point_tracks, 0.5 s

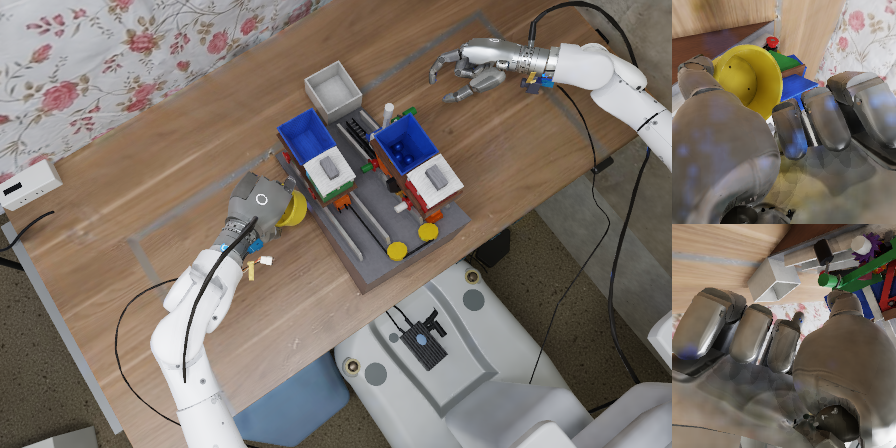R 217 -278 1125, -63 55 55, 54 82 -20, 35, tips -63 -139 237, -60 -183 237, -29 -143 139, -8 -143 134, 11 -149 126. L -113 -31 1017, -15 -4 99, 19 -98 -1, 75, tips -74 126 221, -77 218 222, -33 153 124, -12 156 120, 8 161 112. Camera 1205, 0 -24 -97
0: (486.3, 47.1, 1.059)
1: (433.3, 79.1, 1.131)
2: (448.8, 99.7, 1.120)
3: (-0.063, -0.139, 0.237)
4: (-0.060, -0.183, 0.237)
5: (-0.029, -0.143, 0.139)
6: (-0.008, -0.143, 0.134)
7: (0.011, -0.149, 0.126)
10: (278.2, 207.9, 0.898)
11: (280.1, 182.3, 1.016)
12: (270.4, 232.2, 1.017)
13: (-0.074, 0.126, 0.221)
14: (-0.077, 0.218, 0.222)
15: (-0.033, 0.153, 0.124)
16: (-0.012, 0.156, 0.120)
17: (0.008, 0.161, 0.112)

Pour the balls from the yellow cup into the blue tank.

0: (486.3, 47.0, 1.059)
1: (433.0, 78.8, 1.131)
2: (449.0, 100.0, 1.120)
4: (-0.059, -0.182, 0.237)
10: (291.9, 250.2, 1.021)
11: (268.7, 232.6, 1.125)
12: (259.9, 256.7, 1.117)
